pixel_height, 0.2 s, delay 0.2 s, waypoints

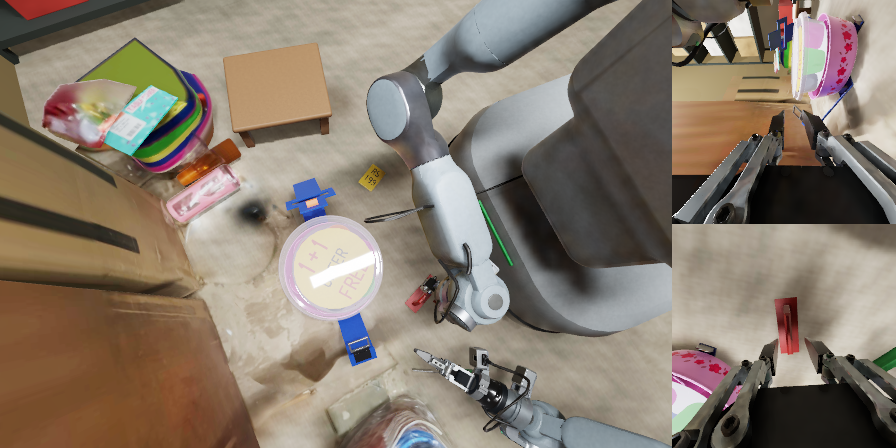R 247 871 -3, 0 100 0, 70 0 -71, 40. L 188 766 -129, -87 0 50, 0 100 0, 24. Camera 937, 0 98 21, 100 0 0

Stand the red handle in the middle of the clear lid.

R427294049500500500500 L420353171500501499501
